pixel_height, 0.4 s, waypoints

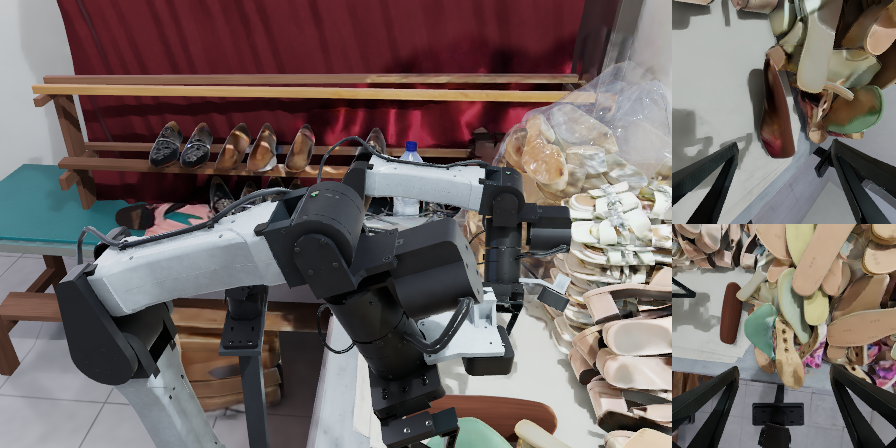R 99 458 386, 45 89 4, 3 3 -100, 98. L 261 616 657, -6 79 -61, -31 -59 -74, 97. Camera 763, 0 52 85, 100 0 0

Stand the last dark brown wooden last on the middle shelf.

R433409305 L495366106497504510501
